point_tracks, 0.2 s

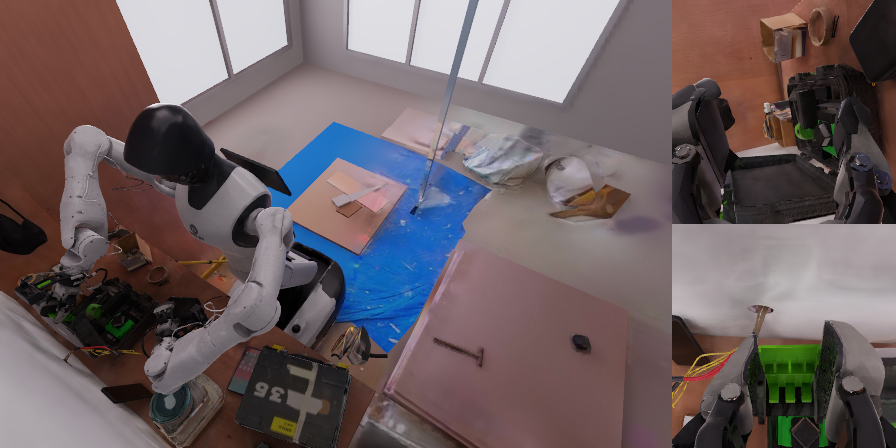R -851 282 990, -40 92 -3, -87 -37 32, 37. L -555 298 1101, -36 -43 83, 21 83 52, 65. Camera 1278, 0 -65 -76
0: (70.1, 280.9, 0.993)
1: (59.3, 322.1, 0.981)
2: (47.9, 313.4, 0.999)
10: (168.0, 338.9, 1.002)
11: (176.3, 321.5, 1.124)
12: (164.3, 304.1, 1.079)

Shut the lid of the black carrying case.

0: (77.0, 273.7, 1.004)
1: (68.5, 312.3, 1.005)
2: (60.8, 306.7, 1.018)
10: (168.1, 338.9, 1.002)
11: (176.4, 321.6, 1.124)
12: (164.3, 304.0, 1.079)
